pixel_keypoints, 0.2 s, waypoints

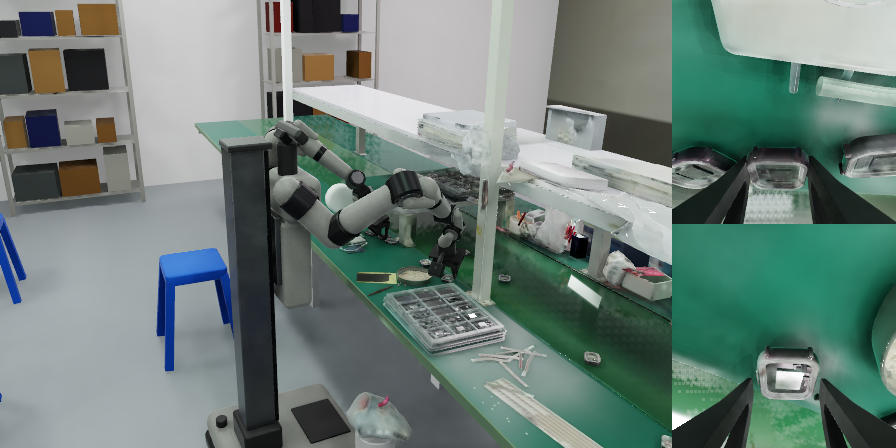R 364 162 1911, 17 80 57, -85 -17 49, 41. L 175 44 2259, 34 79 51, -51 -30 81, 36. Base. Camera 830, 0 -94 -34

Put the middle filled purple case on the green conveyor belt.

R609531498622577498601570500 L536479499542514497549520501 B500500500
